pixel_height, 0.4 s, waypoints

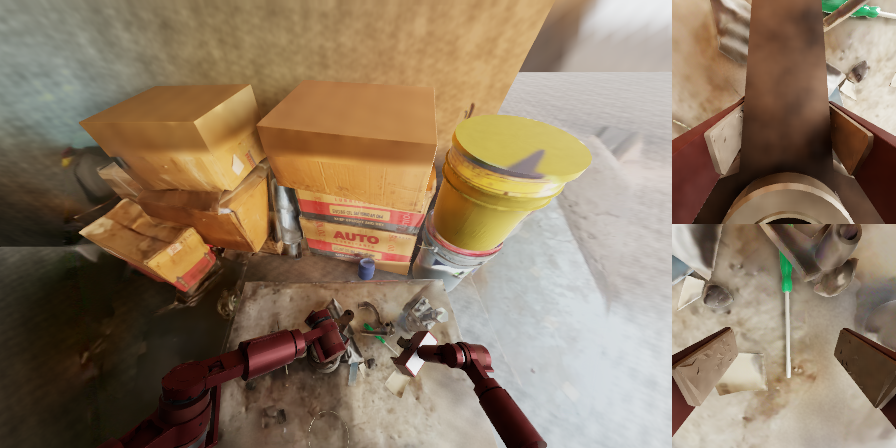R 235 938 204, -23 94 24, 71 0 71, 74. L -21 862 229, 8 99 10, 80 0 -60, 53. Base. Camera 1014, 0 75 66, 100 0 0

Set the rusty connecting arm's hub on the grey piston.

R401351077500500500500 L332337150500499500459 B500500500
